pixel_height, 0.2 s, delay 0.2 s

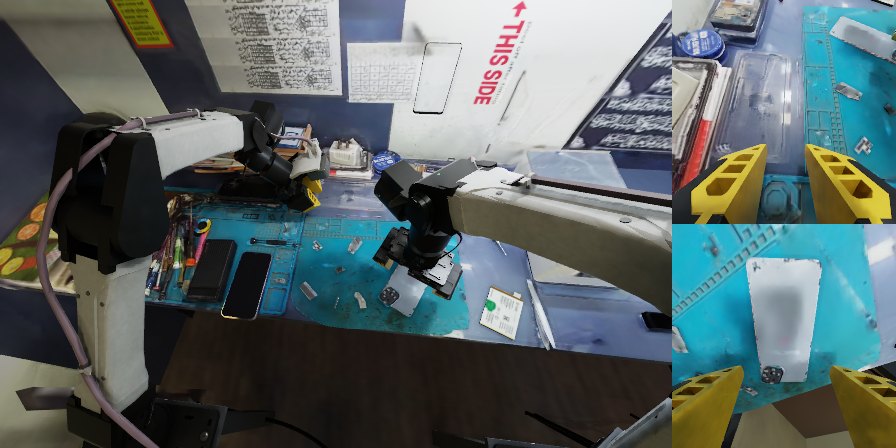R 117 510 211, 1 100 0, 84 -1 -55, 85. L -71 515 409, 66 75 -6, -5 -4 -100, 37. Camera 560, -4 84 54, 100 5 0

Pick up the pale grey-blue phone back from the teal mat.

R409278035499501501499 L321197034502504494499
